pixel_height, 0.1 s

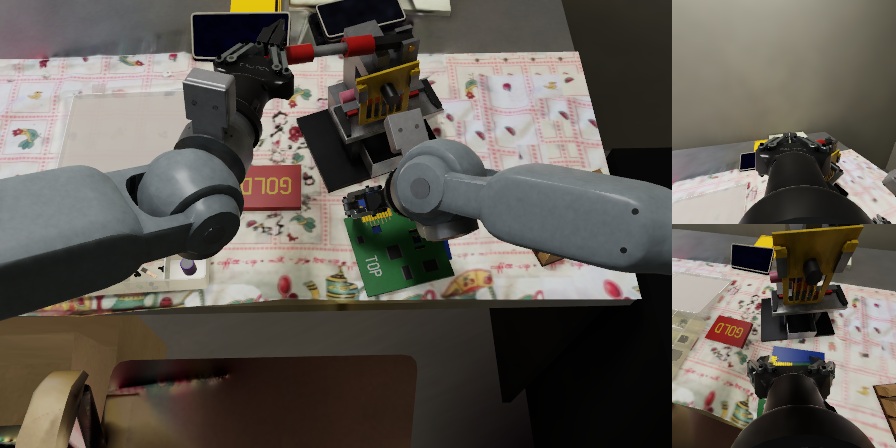R 70 858 502, -13 89 45, 97 1 26, 94. L -67 592 591, 24 18 95, 97 0 -24, 4. Camera 876, 0 88 47, 100 0 0

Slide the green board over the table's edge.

R383199018500500500499 L281028279501499499499
